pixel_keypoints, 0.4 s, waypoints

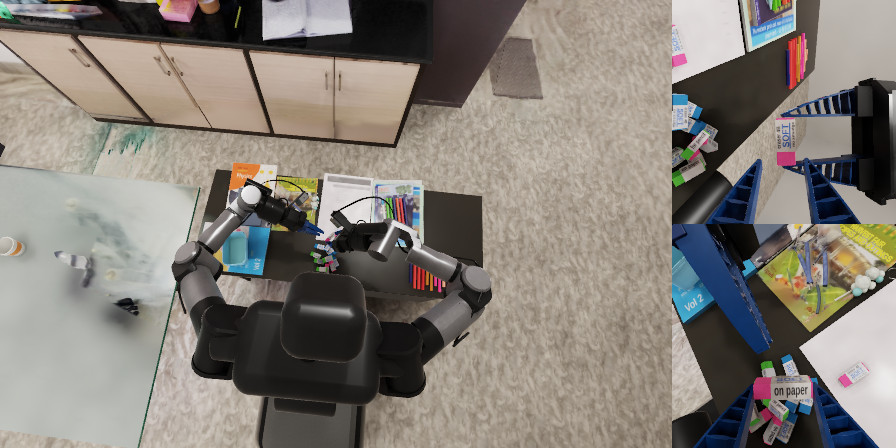R -14 53 1133, -60 3 80, 59 -66 47, 44. L -63 33 1126, 85 39 34, 45 -23 -86, 31. Camera 1266, 1 -30 -95

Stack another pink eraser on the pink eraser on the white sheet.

R517522500492528502500514498 L463500507494517512489520504
